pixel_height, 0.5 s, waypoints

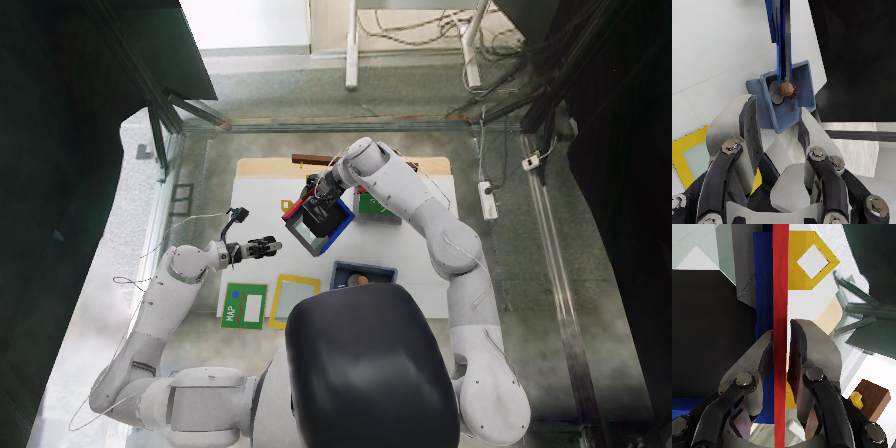R -94 1002 509, -70 72 -4, -62 -57 53, 9. L -175 1036 373, 86 40 32, 49 -81 -31, 27. Camera 1239, -1 92 39, 100 1 0

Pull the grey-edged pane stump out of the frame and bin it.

R306197239500500500491 L283246199500500500501
